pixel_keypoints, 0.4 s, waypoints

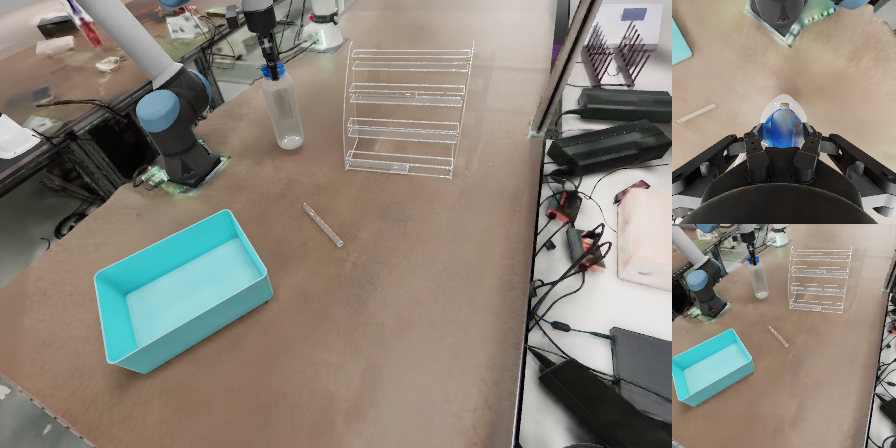R -173 -426 911, 10 64 76, -21 -73 65, 58. Camera 661, -11 -65 -76

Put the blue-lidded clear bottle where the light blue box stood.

R413183585426254593425246562
